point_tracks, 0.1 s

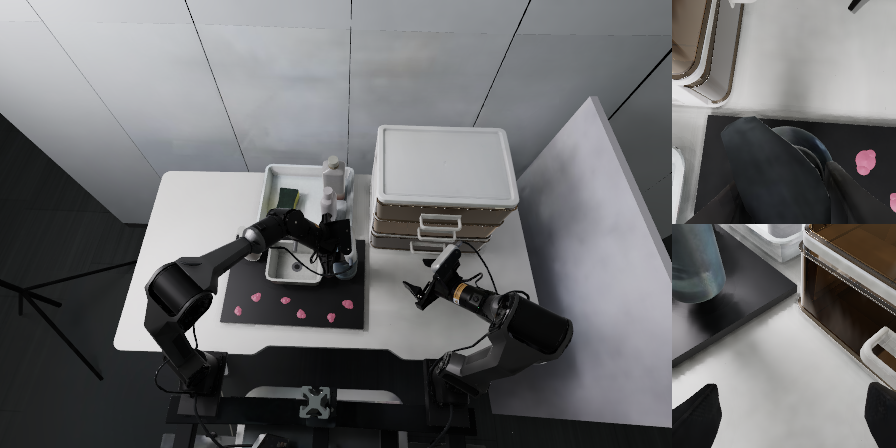R 218 134 994, -60 -24 76, 68 -66 33, 81. L 23 74 951, 58 35 73, 4 89 -46, 36. Camera 1047, -1 -46 -89
0: (454.6, 290.6, 0.903)
1: (405.3, 287.0, 0.978)
2: (428.1, 260.8, 1.011)
10: (315.9, 237.4, 0.863)
11: (345.3, 262.9, 0.938)
12: (344.2, 242.7, 0.964)

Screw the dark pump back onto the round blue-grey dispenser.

0: (454.6, 290.6, 0.903)
1: (405.3, 287.1, 0.978)
2: (428.2, 260.6, 1.011)
10: (315.7, 237.9, 0.868)
11: (344.6, 256.6, 0.952)
12: (344.2, 249.5, 0.961)
